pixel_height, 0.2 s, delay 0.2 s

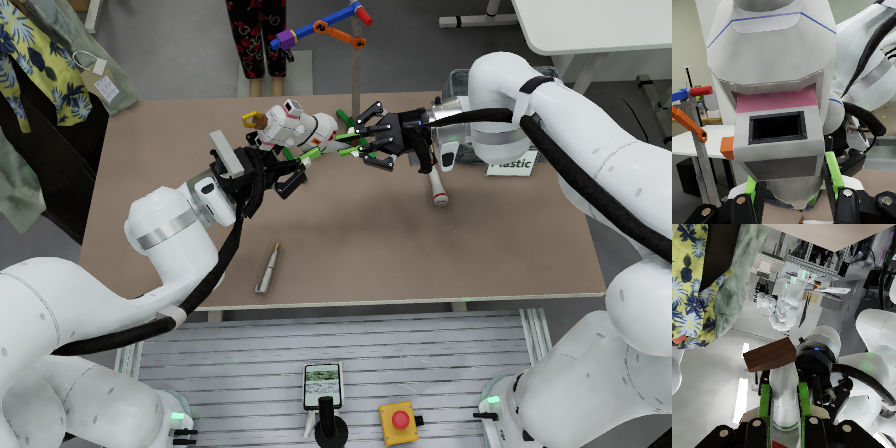R 6 794 569, -98 18 -12, 17 32 -93, 22. L -56 737 537, 86 -20 47, 48 5 -87, 48. Camera 1093, -1 89 45, 100 1 0

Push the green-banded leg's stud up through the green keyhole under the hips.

R342142300466455479478 L308142355500500500460
